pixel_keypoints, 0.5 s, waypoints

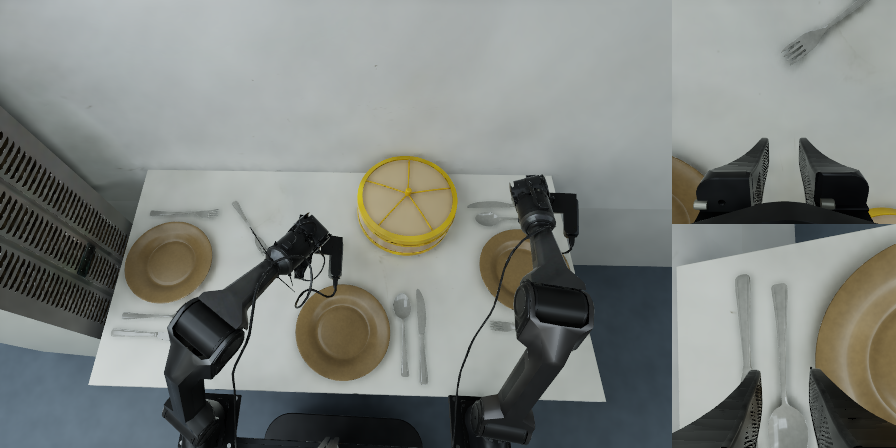R 477 -28 964, 45 15 88, -6 99 -14, 25. L -91 66 959, -20 21 96, 6 -97 23, 26. Camera 990, -2 -43 -90

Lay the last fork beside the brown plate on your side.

R694468500695467501695498500 L434492570434488563420511559
